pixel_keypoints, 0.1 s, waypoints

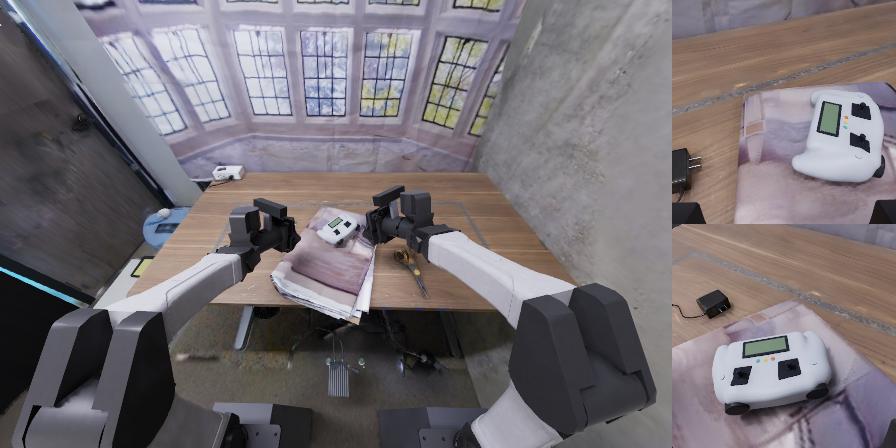R 109 28 651, -54 -16 83, 80 -39 45, 42. L -134 45 657, 47 -28 83, 87 30 -39, 30. Camera 640, -2 -68 -73

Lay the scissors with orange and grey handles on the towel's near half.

R582538483544532502561519498 L411540442451519442436507446
